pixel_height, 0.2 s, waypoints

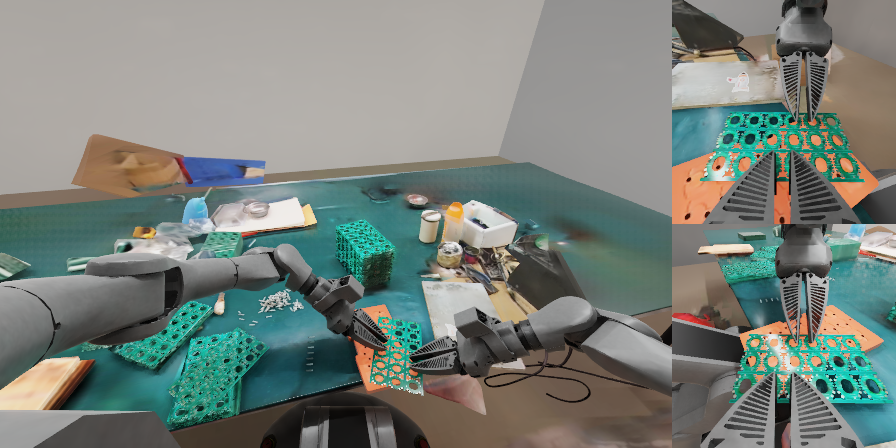R 194 624 403, -74 64 19, 24 0 97, 17. L 118 624 458, 75 64 -18, -23 -1 -97, 17. Base. Camera 654, 0 50 87, 100 0 0

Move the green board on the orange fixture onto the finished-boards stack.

R416362030500500500490 L382343031500500500490 B500500500
